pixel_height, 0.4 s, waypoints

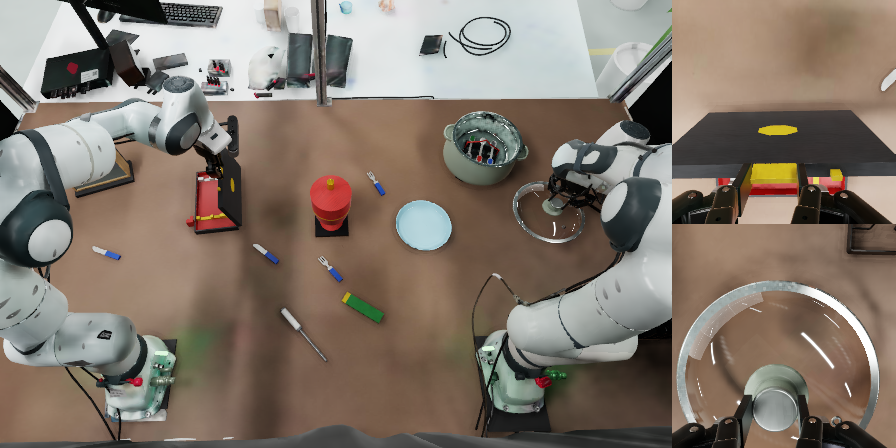R 707 1091 606, 0 100 -1, 74 0 -67, 40. L -360 1014 676, 0 100 0, 11 0 -99, 40. Camera 1208, 0 90 44, 100 0 0

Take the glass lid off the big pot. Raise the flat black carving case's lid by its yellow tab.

R553205084501500500460 L243168184500499500460
